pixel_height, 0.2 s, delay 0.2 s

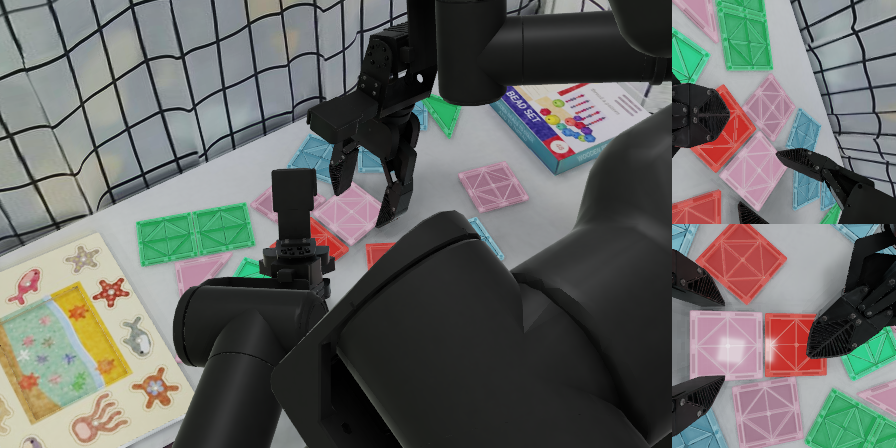R 31 854 740, -18 97 -16, -69 0 72, 74. L -49 850 663, -4 64 77, 100 0 6, 0. Camera 872, 0 77 64, 100 0 0

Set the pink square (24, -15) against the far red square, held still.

R357208013496500503490 L297248022500500500500
